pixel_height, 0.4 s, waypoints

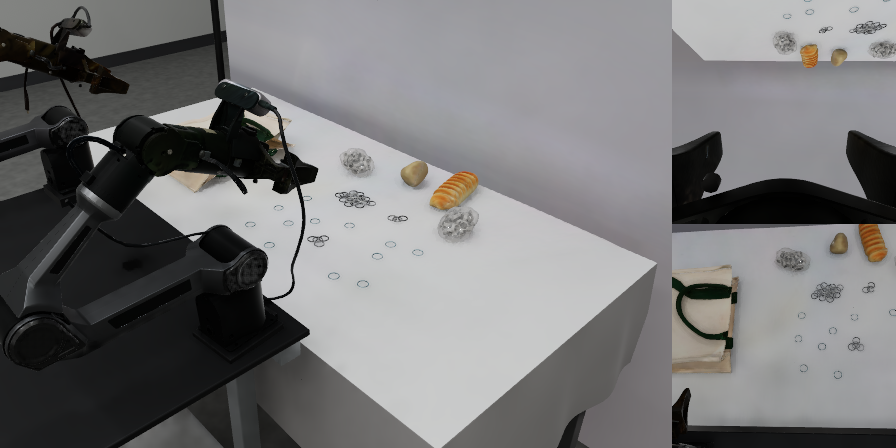R -76 400 829, 65 42 63, -69 -1 72, 99. L -460 430 1276, 70 49 51, -59 1 81, 99. Camera 727, 0 52 85, 100 0 0

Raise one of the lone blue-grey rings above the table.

R296157325497505518471 L120069318492507508449
